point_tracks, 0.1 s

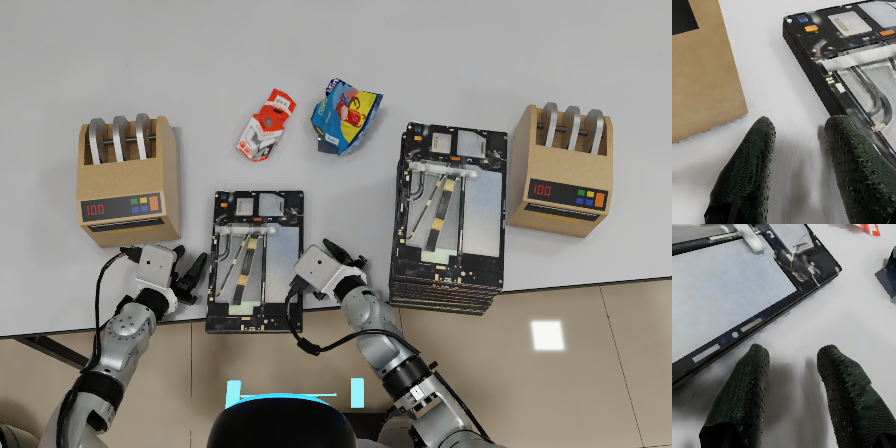R -25 47 984, -43 -49 76, 62 -77 -14, 28. L -238 53 984, 29 -59 76, 94 31 -13, 29. Camera 944, 1 -40 -92
0: (354.2, 294.9, 0.892)
1: (311.7, 263.9, 0.987)
2: (330.0, 241.4, 0.980)
10: (152.1, 307.3, 0.893)
11: (204.2, 261.3, 0.981)
12: (177.0, 251.9, 0.987)

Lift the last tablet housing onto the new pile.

0: (349.6, 294.0, 0.898)
1: (306.9, 263.3, 0.991)
2: (325.5, 240.5, 0.985)
10: (156.9, 308.1, 0.899)
11: (208.5, 263.1, 0.988)
12: (181.3, 253.4, 0.994)
